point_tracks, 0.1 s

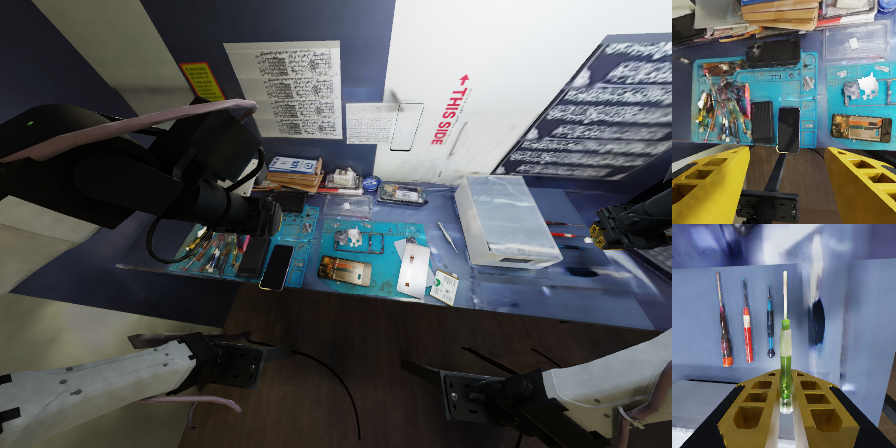R 652 40 463, 29 47 83, -12 88 -45, 6. L -166 -12 378, 0 11 99, 99 14 -1, 66. Camera 554, -5 -53 -85
0: (655.7, 215.6, 0.363)
1: (598.2, 235.3, 0.469)
2: (603.7, 245.2, 0.457)
10: (215.5, 205.9, 0.259)
11: (274.4, 221.2, 0.377)
12: (232.1, 215.0, 0.378)

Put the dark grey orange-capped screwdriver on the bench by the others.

0: (644.4, 222.4, 0.384)
1: (593.4, 243.3, 0.486)
2: (597.7, 250.5, 0.476)
10: (216.3, 202.0, 0.263)
11: (271.9, 219.0, 0.384)
12: (228.3, 213.7, 0.380)
